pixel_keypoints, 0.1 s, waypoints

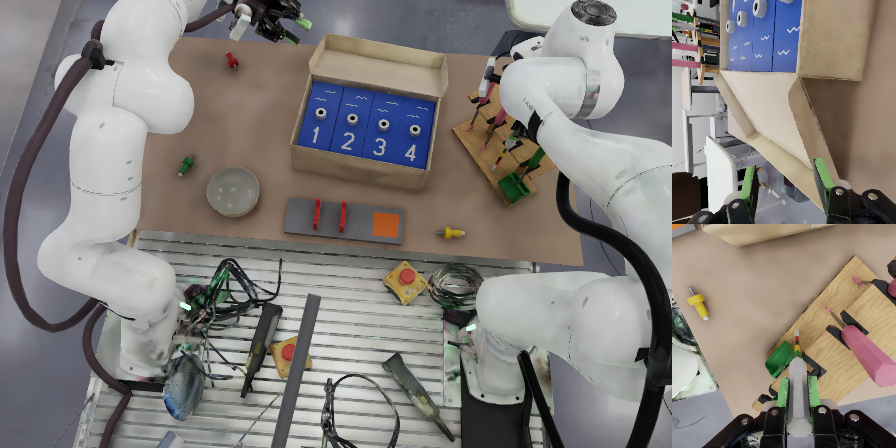R 388 -199 1110, -3 37 93, 28 -89 36, 19. L -86 -470 1275, 81 45 36, -54 38 75, 50. Camera 1162, 1 -37 -93

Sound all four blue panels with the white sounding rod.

R704310503682366506683354500 L423172501459229499471204503
